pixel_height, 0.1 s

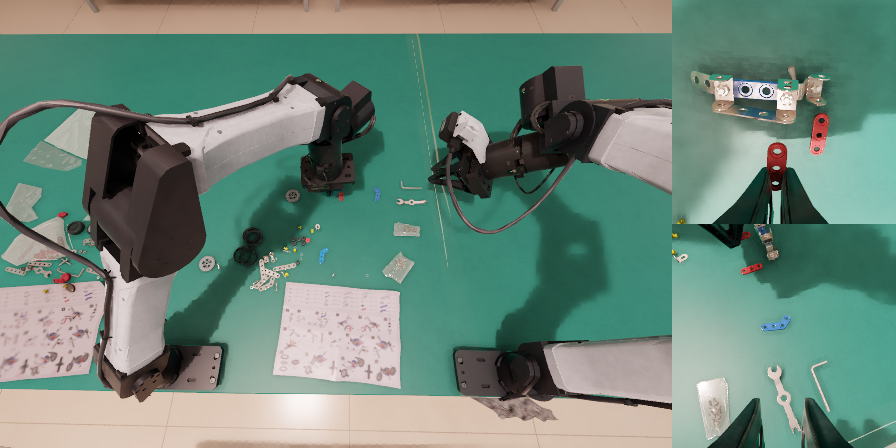R 188 431 286, -66 72 23, 35 2 94, 22. L -19 515 300, 2 100 3, 100 -2 7, 9. Camera 556, -1 92 39, 100 1 0

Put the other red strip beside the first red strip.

R437174125500500500501 L328194022497503503497
